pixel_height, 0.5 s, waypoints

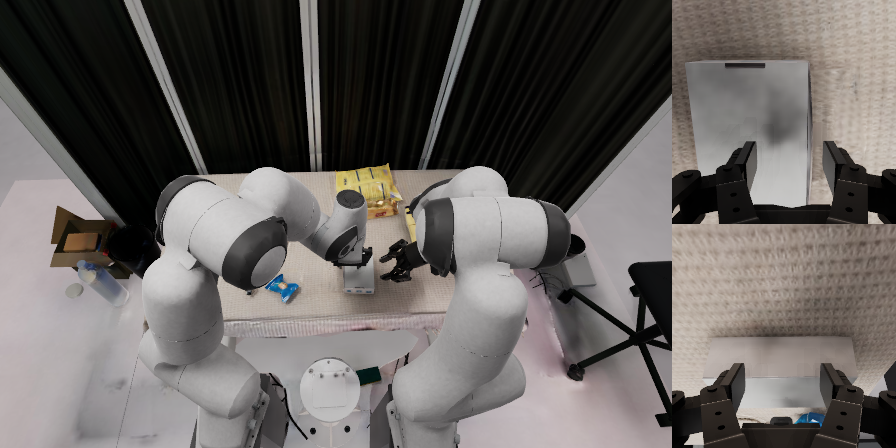R 176 1047 556, -67 74 1, -2 -1 -100, 52. L 63 1031 560, 4 100 0, -100 4 2, 46. Camera 1108, 2 82 57, 100 -2 0

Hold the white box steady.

R382270048500500500501 L349266066500500500501
